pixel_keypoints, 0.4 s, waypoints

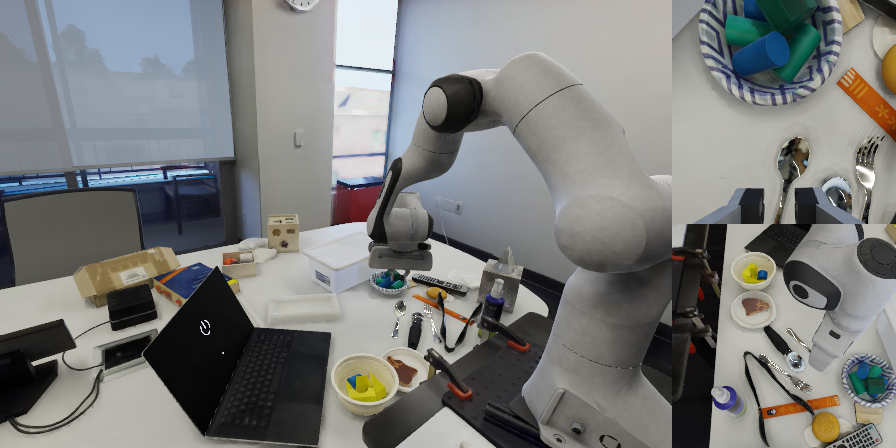R 203 175 1095, -3 95 31, 100 4 -3, 17. Camera 651, 3 -94 -34

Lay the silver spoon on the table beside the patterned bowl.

R567547447556598456571600447
